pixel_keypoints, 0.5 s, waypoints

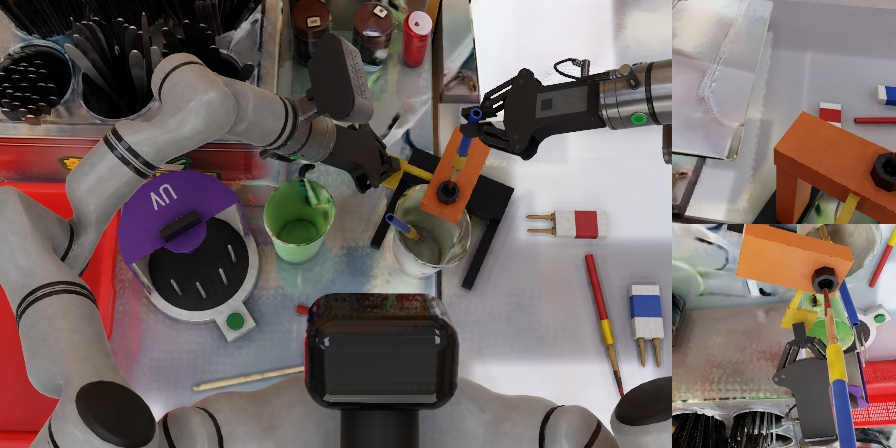R 140 -104 907, -81 7 58, -14 94 -32, 11. L 68 -72 1103, 63 16 76, 15 93 -32, 0. Camera 1220, 0 -33 -95

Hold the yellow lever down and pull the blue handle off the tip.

R736357556630367550628392554 L493380500556424500553402500
